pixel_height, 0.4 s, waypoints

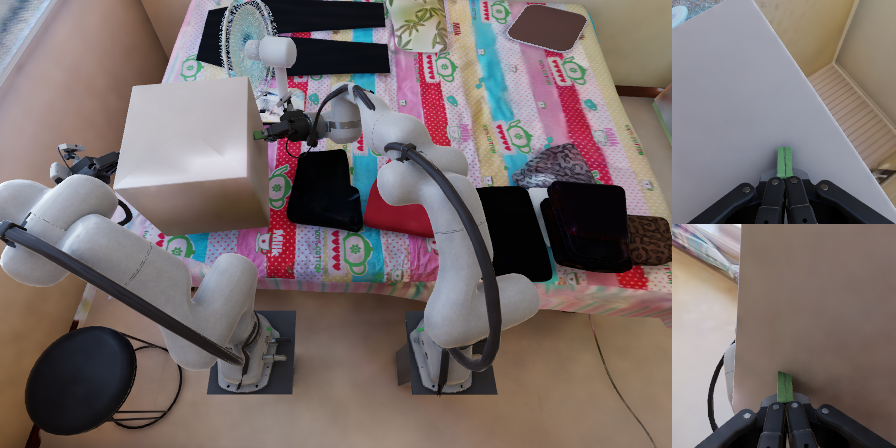R -223 826 712, -78 -37 -50, -54 81 24, 0. L -581 834 663, 80 -31 51, 1 -85 -53, 0. Camera 1133, 1 89 45, 100 -1 0

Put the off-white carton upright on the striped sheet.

R242144285500499501501 L151153276508511495500
